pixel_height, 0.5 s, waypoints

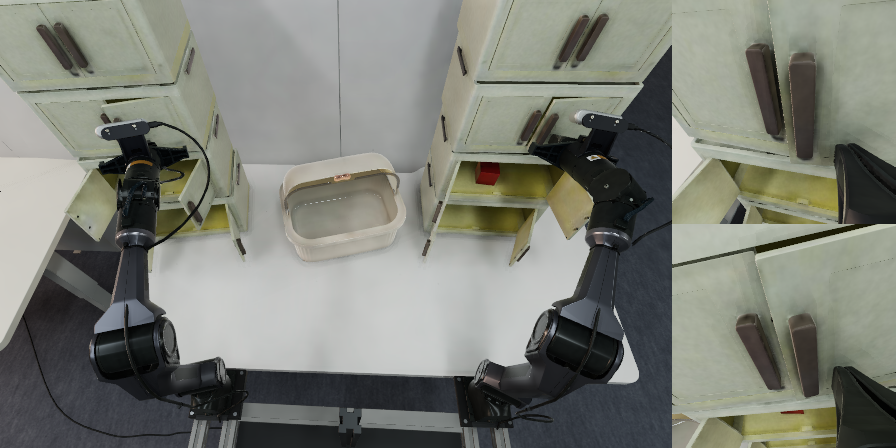R 445 578 568, 2 40 92, 98 16 -9, 0. L -421 590 583, -34 35 87, 94 8 33, 0. Camera 1024, -2 84 54, 100 2 0

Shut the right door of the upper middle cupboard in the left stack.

R555137445500500499500 L146140439504500502500
